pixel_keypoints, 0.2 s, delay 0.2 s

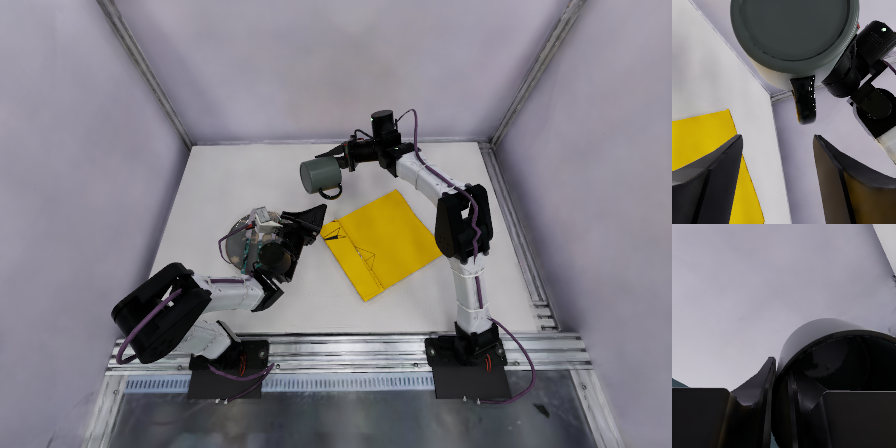R -41 -177 818, -97 5 25, 14 92 36, 9. L -48 -32 789, 26 -87 41, 32 -33 -89, 52. Camera 855, -2 -51 -86

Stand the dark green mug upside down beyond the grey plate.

R529395500484397502486407498 L479523490495452501487475506
